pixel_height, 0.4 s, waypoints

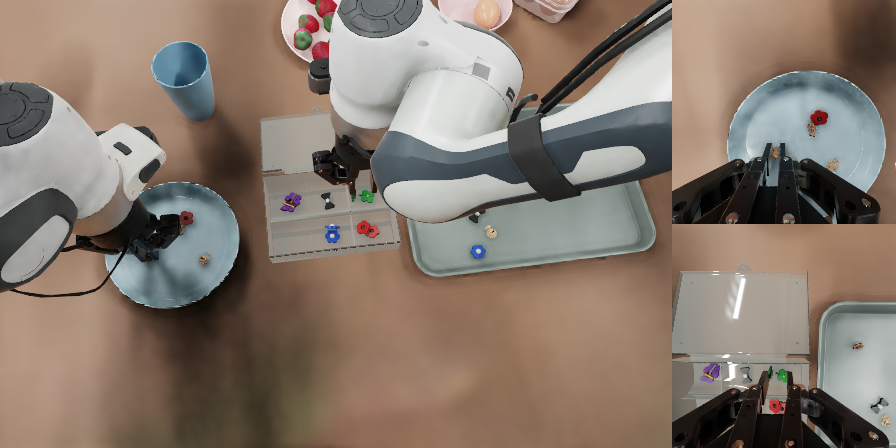R 32 709 338, 0 100 0, 99 0 13, 27. L -269 728 244, 0 100 0, 99 0 14, 13. Camera 750, -1 93 36, 100 1 0

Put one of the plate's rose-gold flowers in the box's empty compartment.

R391183074498499500501 L143248043500501500487
